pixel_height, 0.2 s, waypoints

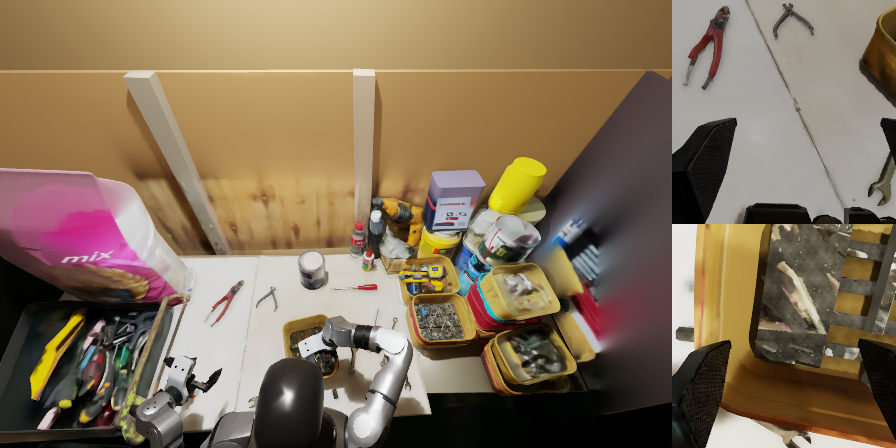R -29 957 272, -27 95 -17, -39 5 92, 70. L -345 864 221, 30 59 75, 94 -4 -34, 82. Camera 1051, 2 75 66, 100 -2 0

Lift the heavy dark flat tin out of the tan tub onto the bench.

R319355091499507502501 L207365187500500500500
